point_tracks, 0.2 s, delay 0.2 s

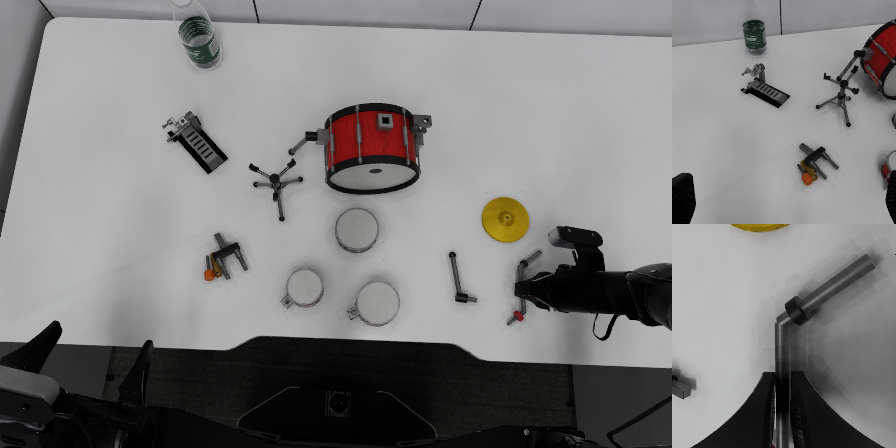R 303 104 848, -42 9 90, 90 12 41, 6. L -263 134 588, 17 -68 71, 98 20 -5, 99. Camera 864, 0 -27 -96
0: (589.9, 291.5, 0.740)
1: (519.5, 288.9, 0.843)
2: (532.0, 289.9, 0.854)
10: (36.0, 452.2, 0.502)
11: (150.1, 356.4, 0.585)
12: (46.7, 333.9, 0.590)

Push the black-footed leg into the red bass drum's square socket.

0: (590.3, 291.4, 0.741)
1: (515.9, 288.0, 0.840)
2: (535.8, 289.8, 0.858)
10: (36.1, 452.2, 0.502)
11: (150.1, 356.4, 0.585)
12: (46.8, 333.9, 0.590)
